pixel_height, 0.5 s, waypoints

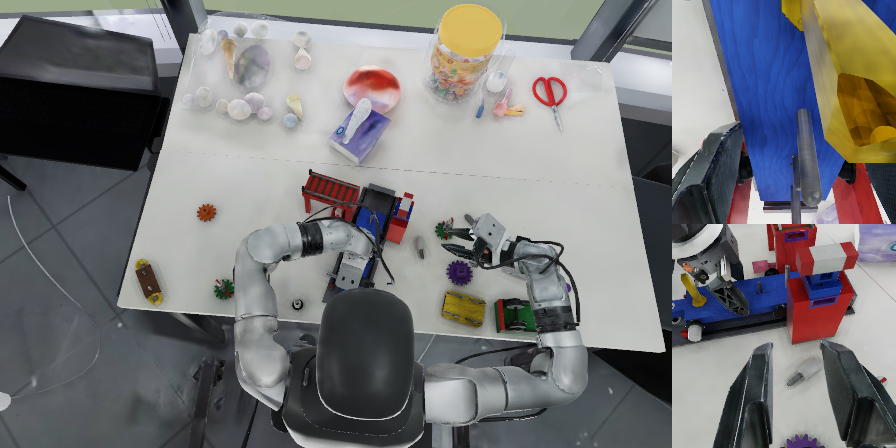R 239 834 319, -76 50 42, 49 0 87, 26. L 70 950 337, 9 96 27, -94 0 34, 61. Camera 993, 2 92 39, 100 -2 0

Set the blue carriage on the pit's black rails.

R450239159499500500501 L360252034500500500486
